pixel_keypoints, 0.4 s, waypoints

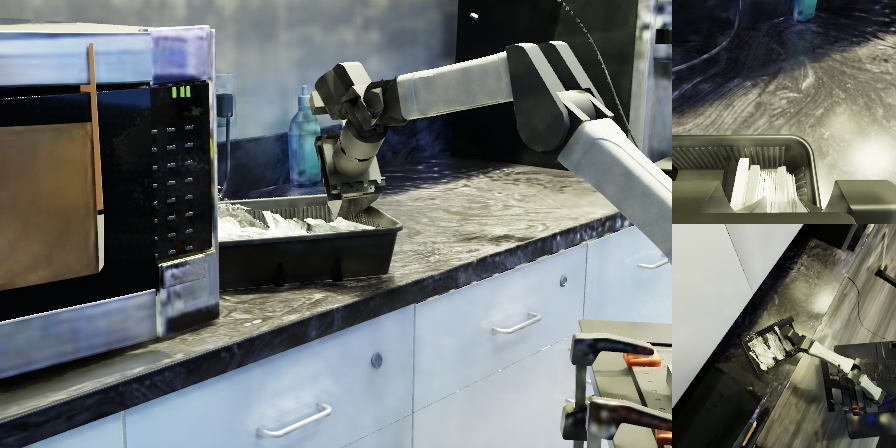R 14 -17 1501, -20 39 90, 96 -11 26, 30. Camera 387, 0 -97 -23

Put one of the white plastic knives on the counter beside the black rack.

R524438505490492504519486504
